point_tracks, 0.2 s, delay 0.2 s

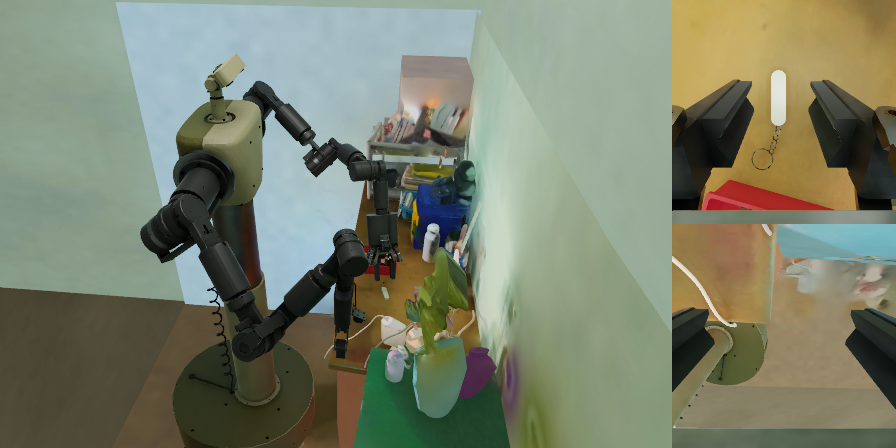R 17 313 1313, -2 81 58, -10 58 -81, 78. L 156 165 1595, 7 98 18, -99 9 -13, 38. Camera 1110, 0 -83 -56
0: (343.6, 310.7, 1.243)
1: (344.1, 329.3, 1.352)
2: (340.7, 358.0, 1.273)
10: (383.0, 239.0, 1.574)
11: (376.0, 276.6, 1.592)
12: (393.6, 274.8, 1.599)

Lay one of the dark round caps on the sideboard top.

10: (383.5, 237.2, 1.577)
11: (375.9, 274.4, 1.599)
12: (394.2, 272.6, 1.605)
